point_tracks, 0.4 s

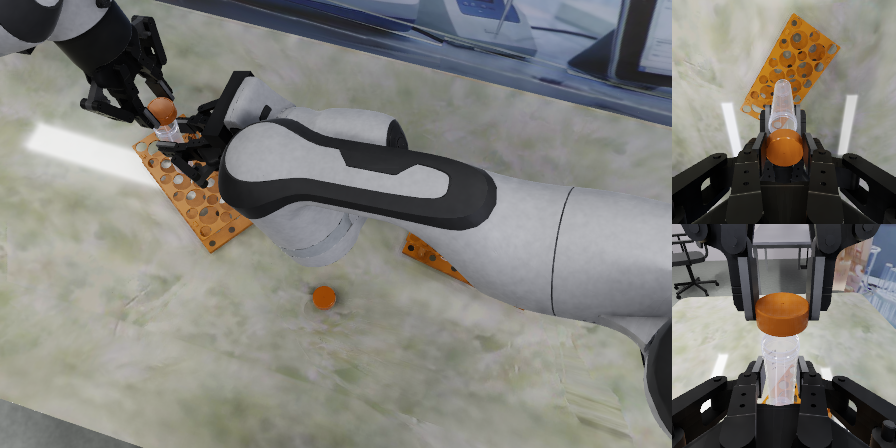R -214 -116 789, -85 -12 51, 34 -87 36, 27. L -225 -148 726, 24 44 86, 34 -87 35, 32. Camera 872, 0 -37 -93
0: (246.0, 141.9, 0.729)
1: (168.6, 151.8, 0.781)
2: (183.8, 123.1, 0.798)
10: (95.3, 34.1, 0.623)
11: (162.8, 87.3, 0.735)
12: (144.0, 121.0, 0.718)

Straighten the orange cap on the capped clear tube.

0: (246.2, 141.9, 0.727)
1: (173.5, 143.7, 0.785)
2: (180.1, 131.2, 0.792)
10: (96.4, 42.7, 0.636)
11: (156.9, 103.6, 0.743)
12: (149.7, 116.5, 0.736)
